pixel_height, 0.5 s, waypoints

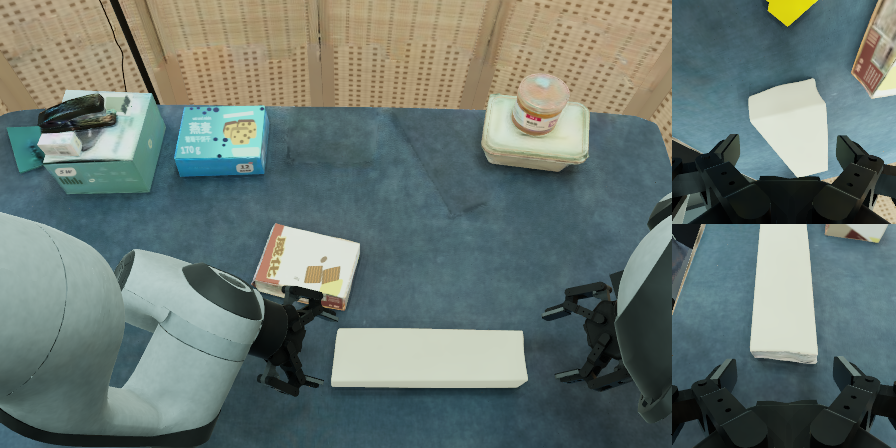R 325 779 259, -66 75 -1, -1 0 100, 85. L -17 774 252, 66 75 1, 23 -22 95, 85. Camera 860, 0 86 52, 100 0 0

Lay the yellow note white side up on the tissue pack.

R558346085499500500501 L324349083574581500500
